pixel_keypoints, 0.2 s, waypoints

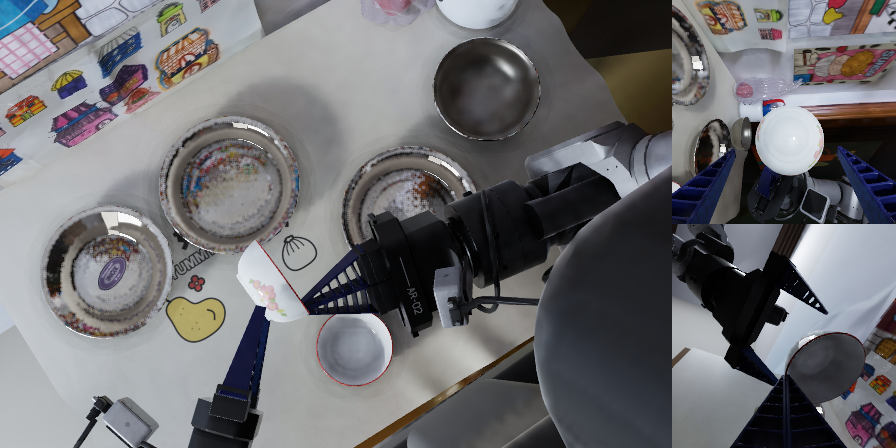R -28 79 835, -91 39 -16, -32 -88 -36, 2. L -71 89 813, 22 -96 18, 3 -17 -98, 103. Camera 1016, 0 -15 -99

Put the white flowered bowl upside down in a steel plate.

R583549500473636499468612501 L406814499432610500439627500
